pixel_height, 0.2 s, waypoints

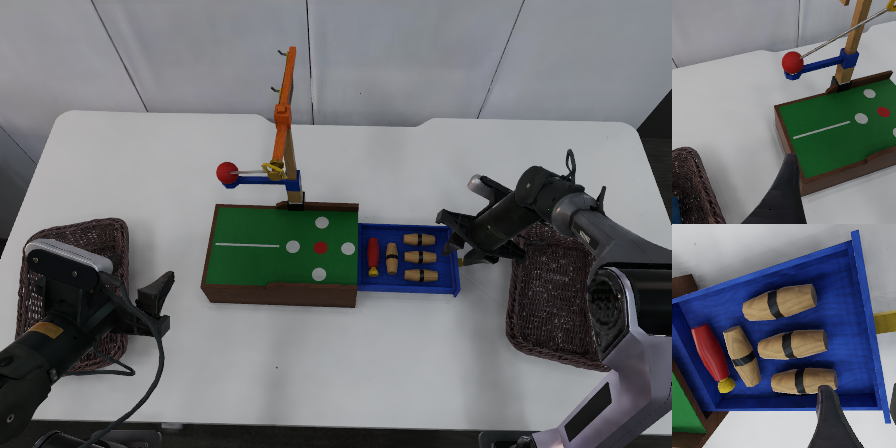R 225 768 362, -33 94 1, 89 32 -32, 36. L -248 564 237, 27 53 80, 95 0 -32, 69. Camera 884, 1 88 48, 100 -1 0

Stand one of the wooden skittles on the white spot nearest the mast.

R454257115486539504499 L140272320500500500501
